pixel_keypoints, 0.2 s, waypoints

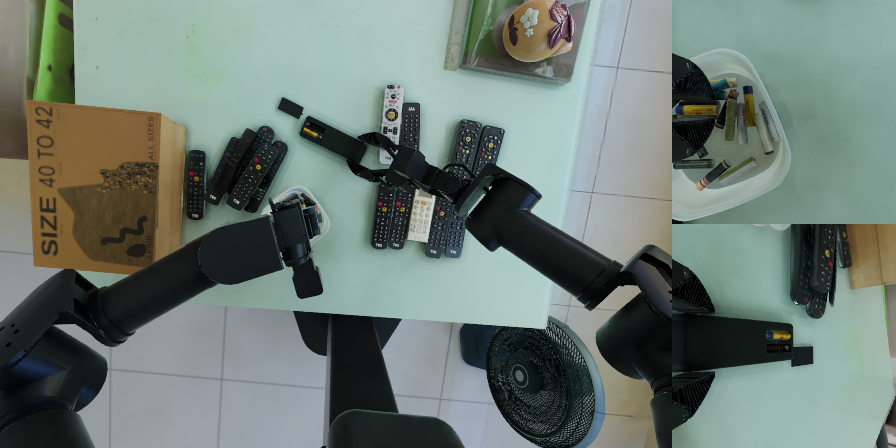R 51 -170 750, -74 -43 52, 43 -89 -11, 51. L -73 -16 744, 0 -13 99, -97 22 3, 15. Camera 788, 0 13 -99

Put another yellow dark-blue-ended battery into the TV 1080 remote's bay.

R564418500519401497524383503 L464500510464492508475489509
